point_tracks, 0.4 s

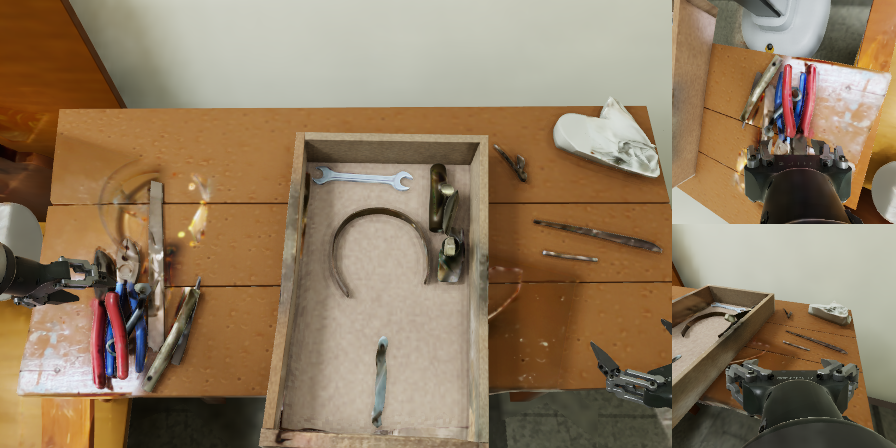R 390 143 836, -24 -50 84, 96 -27 11, 102. L -357 100 916, 33 24 91, -91 34 24, 66. Camera 943, 0 -40 -92
0: (689.5, 395.4, 0.735)
1: (584.7, 343.7, 0.829)
2: (666.7, 317.7, 0.842)
10: (30.2, 278.8, 0.806)
11: (69.8, 300.9, 0.926)
12: (117.7, 282.5, 0.906)

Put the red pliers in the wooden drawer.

10: (42.5, 295.3, 0.830)
11: (79.5, 315.3, 0.950)
12: (126.4, 297.8, 0.929)
